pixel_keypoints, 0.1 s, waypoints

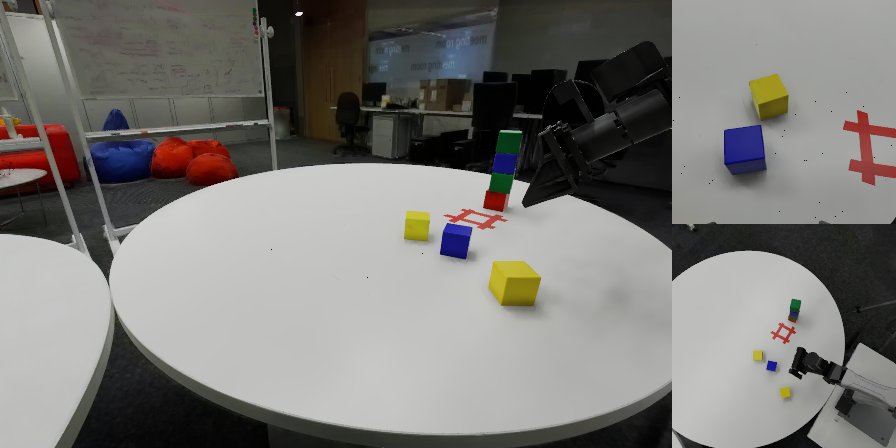R 344 -49 568, -66 37 65, 58 -31 76, 74. Camera 303, -1 -92 -39

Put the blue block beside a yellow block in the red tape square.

R767449520684504501686478508
